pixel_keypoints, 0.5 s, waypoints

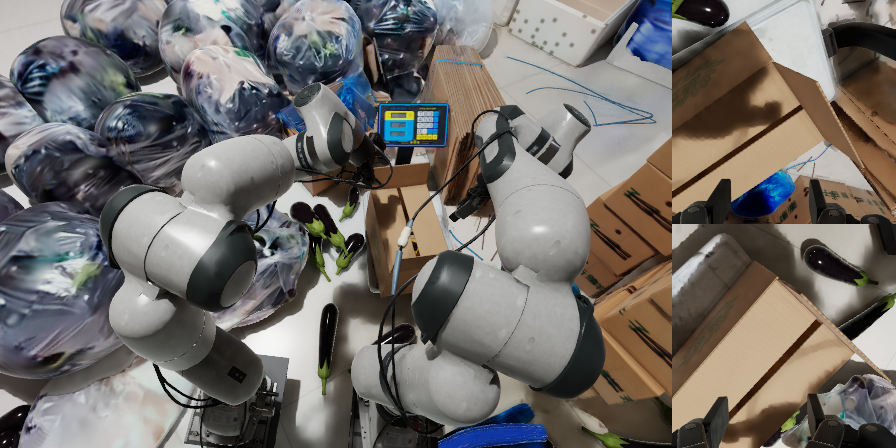R 317 -33 987, -39 49 78, -57 54 -63, 61. L 124 -141 1048, 52 35 78, 36 -92 17, 60. Camera 1277, 2 -51 -86

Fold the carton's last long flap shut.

R653444499628467508613499490 L524391500552398502539450498
